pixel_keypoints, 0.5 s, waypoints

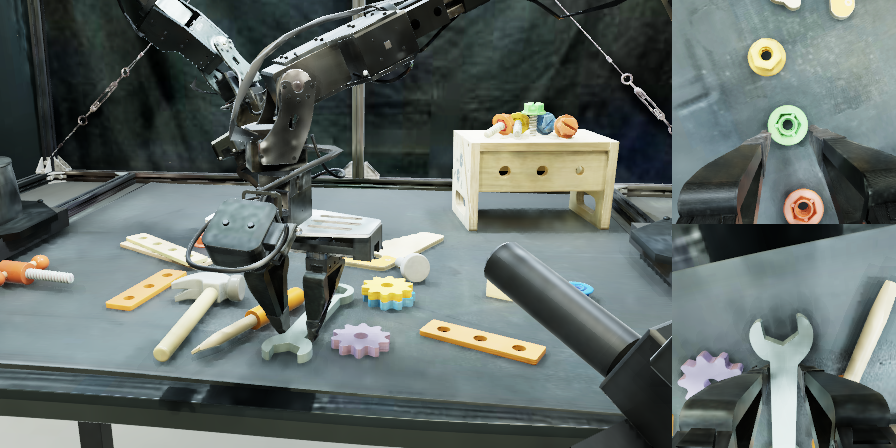R -34 94 602, 1 96 28, -94 -9 33, 20. L -68 -32 897, 45 89 1, -46 25 -85, 24. Camera 270, 0 -96 -27

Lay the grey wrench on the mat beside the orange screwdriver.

R457463503471655508451651497 L412362503438488492464471513
